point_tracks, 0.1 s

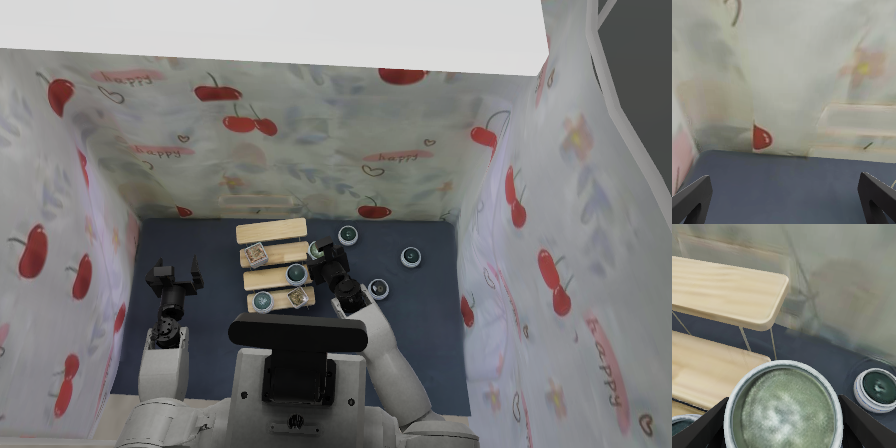R -48 78 1385, -39 -49 78, 90 -37 22, 63. L -423 98 1311, -7 -80 59, 100 -7 3, 89. Camera 1486, 1 -41 -91
0: (335.7, 276.3, 1.291)
1: (305.6, 257.5, 1.375)
2: (332.5, 246.2, 1.394)
10: (172.6, 301.0, 1.241)
11: (198.6, 259.3, 1.313)
12: (157.5, 262.2, 1.310)

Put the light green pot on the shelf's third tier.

0: (322.1, 278.1, 1.278)
1: (299.1, 257.4, 1.368)
2: (312.7, 251.0, 1.376)
10: (172.5, 301.0, 1.241)
11: (198.7, 259.4, 1.313)
12: (157.3, 262.2, 1.310)
